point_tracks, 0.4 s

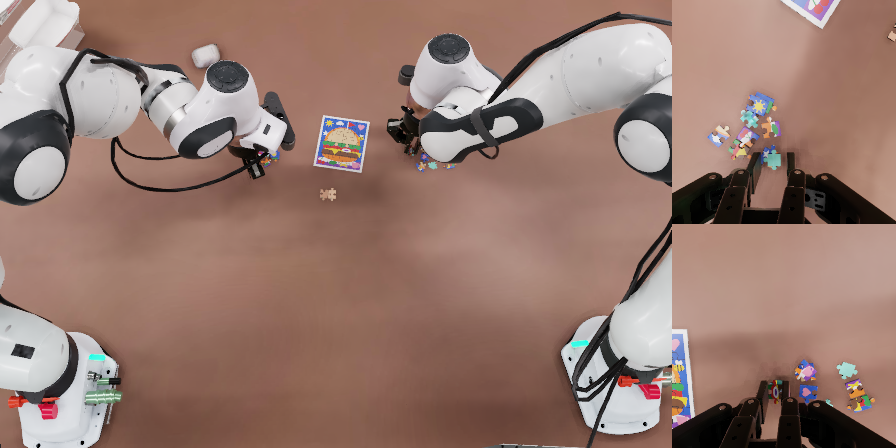R 165 -167 1420, -6 34 94, 99 13 2, 17. L -184 -124 1416, 0 34 94, 39 86 -31, 25. Camera 1302, 0 -34 -94
0: (422.1, 120.5, 1.308)
1: (403.2, 146.3, 1.420)
2: (420.2, 148.6, 1.421)
10: (244.0, 141.2, 1.303)
11: (254.9, 175.6, 1.408)
12: (247.5, 158.0, 1.423)

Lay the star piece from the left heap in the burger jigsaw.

0: (422.2, 120.6, 1.308)
1: (403.3, 146.4, 1.420)
2: (420.2, 148.7, 1.421)
10: (244.7, 140.2, 1.303)
11: (255.4, 174.4, 1.408)
12: (248.1, 157.3, 1.422)
